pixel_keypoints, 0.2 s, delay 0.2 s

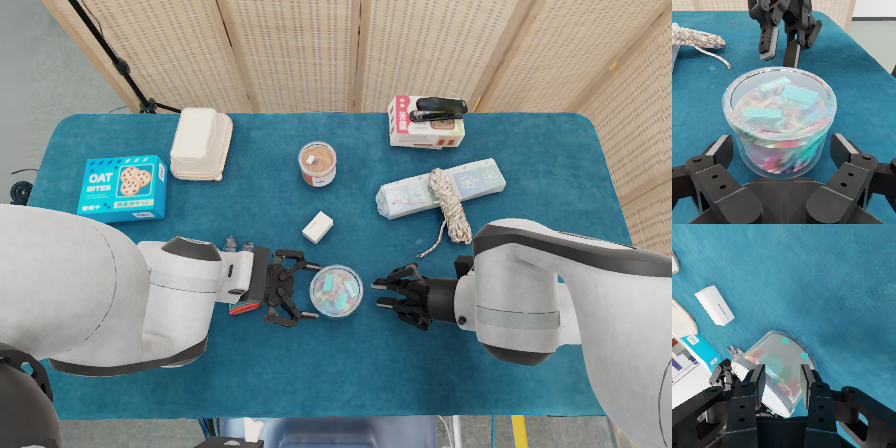R 93 135 687, -77 3 64, 29 90 31, 32. L -40 137 712, 87 23 43, -6 93 -37, 85. Camera 759, 0 -36 -93

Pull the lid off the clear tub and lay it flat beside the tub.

R610614517544588482550618505 L423587500478641500483563500
